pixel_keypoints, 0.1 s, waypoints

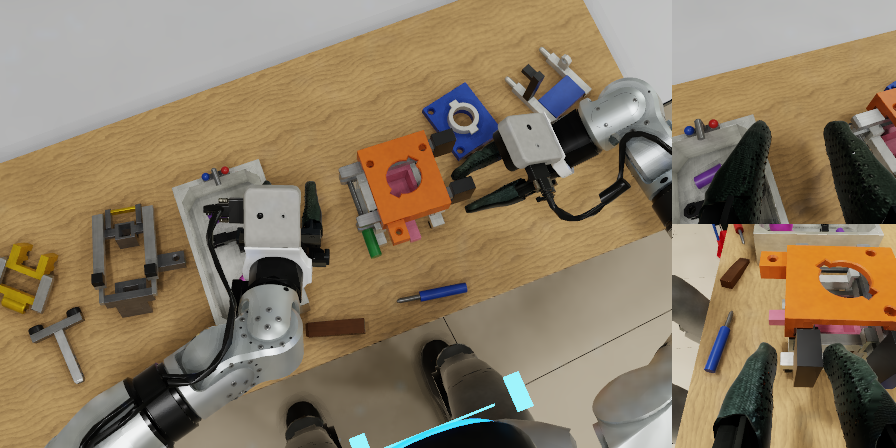R 138 -36 872, -82 42 39, -34 -91 25, 28. L -47 -30 839, 3 -71 70, 100 2 -1, 31. Camera 951, 0 -26 -97

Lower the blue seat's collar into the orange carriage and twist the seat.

R746361492645467494630411492 L444592500479457501425455501
